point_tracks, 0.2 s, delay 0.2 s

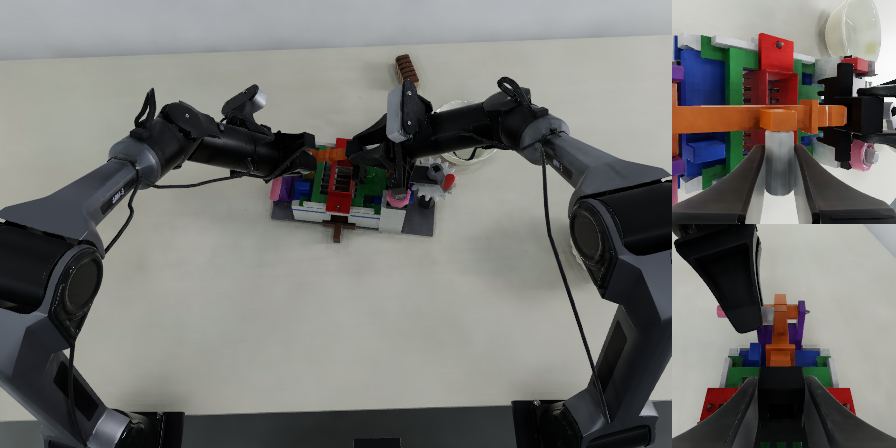R 38 -113 780, -85 10 52, 13 -91 39, 26. L -48 -92 790, 67 8 74, 74 -18 -65, 15. Camera 830, -2 -40 -92
0: (436.9, 133.5, 0.718)
1: (359.6, 162.1, 0.771)
2: (362.9, 136.1, 0.789)
10: (241.1, 148.9, 0.701)
11: (312.5, 161.0, 0.778)
12: (296.6, 166.8, 0.801)

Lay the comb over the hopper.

0: (434.9, 134.7, 0.719)
1: (358.6, 155.3, 0.777)
2: (360.1, 144.0, 0.785)
10: (241.1, 148.9, 0.701)
11: (309.0, 162.4, 0.783)
12: (299.9, 165.7, 0.796)
